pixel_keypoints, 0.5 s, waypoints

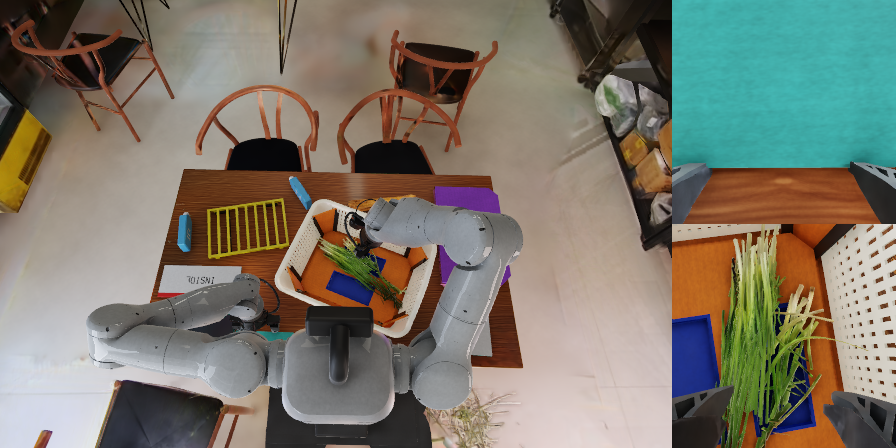R 93 65 1259, -16 29 94, 55 -77 33, 58. L -241 336 1288, 1 58 82, -100 -3 3, 79. Camera 1305, -2 -47 -89

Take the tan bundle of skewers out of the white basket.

R535539514517569510534539514 L418638497408661496442662496
